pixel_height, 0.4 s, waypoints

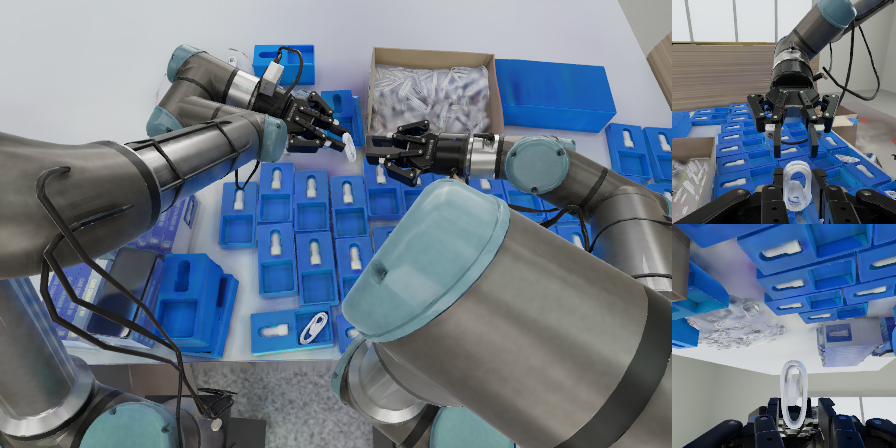R 82 622 464, -91 30 29, -30 -1 -95, 36. L 16 621 486, 91 30 -29, -30 0 -95, 27. Camera 849, 1 90 44, 100 -1 0

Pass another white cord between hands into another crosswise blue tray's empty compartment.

R355150208500499500505 L341139228500500500473
